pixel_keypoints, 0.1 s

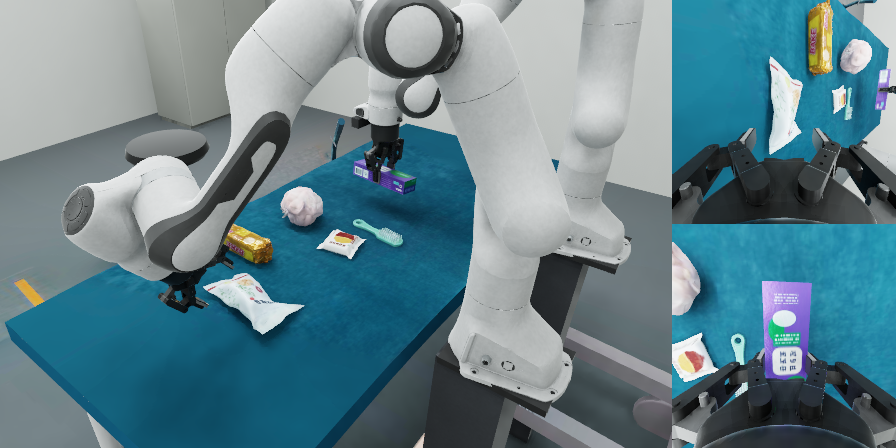R 131 -137 1368, 3 84 54, 71 -39 58, 46. L -227 112 936, 35 40 85, 53 -83 17, 76. Camera 712, 0 -85 -52

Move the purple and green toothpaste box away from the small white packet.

R562359518557423524563418507 L340557500395557500366621500
